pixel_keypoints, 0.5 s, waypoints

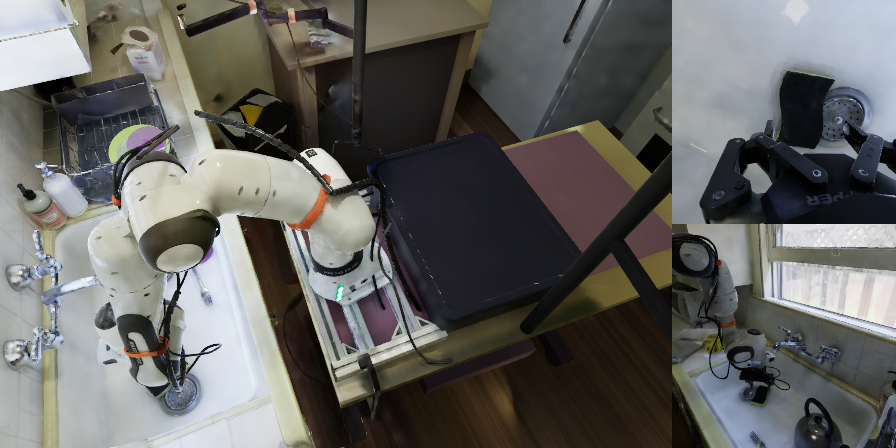R -486 398 1184, -1 60 80, 87 41 -29, 81. Camera 1079, 0 -57 -82

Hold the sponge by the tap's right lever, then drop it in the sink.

R317702540318710536344737537
